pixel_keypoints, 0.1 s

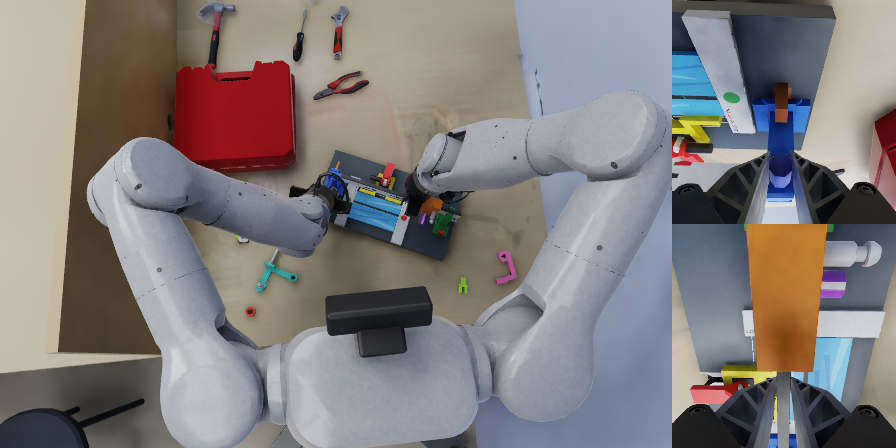R 165 -64 1026, -21 22 95, -33 90 -28, 8. L -15 -92 1040, 23 -37 90, -95 -29 12, 14. Camera 1057, 0 -30 -95

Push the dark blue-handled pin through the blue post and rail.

R589437500570455499568466501 L482465501491439500499443502
